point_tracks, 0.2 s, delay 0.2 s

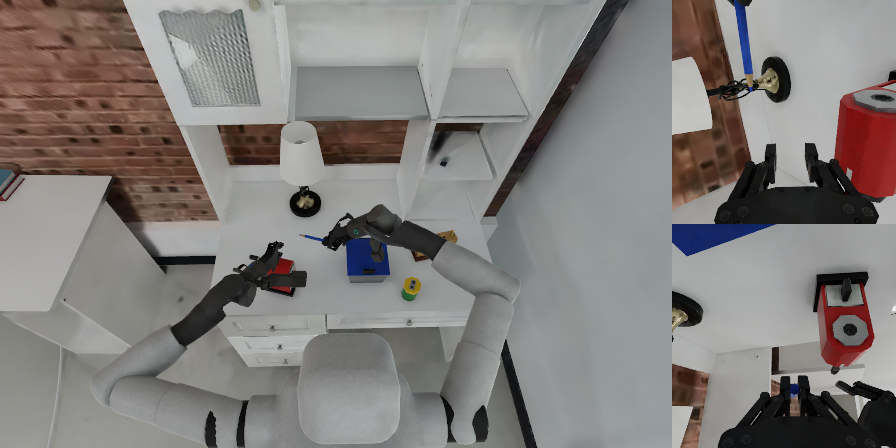R -33 55 1171, -63 27 73, -30 78 -54, 7. L -175 80 1156, 27 -33 90, -17 91 39, 27. Camera 1195, 1 -57 -82
0: (350.3, 231.9, 1.083)
1: (326.8, 238.0, 1.178)
2: (324.1, 245.0, 1.163)
10: (262.7, 266.7, 1.047)
11: (279.0, 256.3, 1.165)
12: (280.6, 243.1, 1.147)

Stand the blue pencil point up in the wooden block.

0: (349.9, 233.0, 1.083)
1: (326.2, 240.4, 1.176)
2: (324.2, 245.6, 1.165)
10: (280.5, 263.7, 1.036)
11: (295.4, 253.5, 1.153)
12: (297.4, 239.8, 1.134)
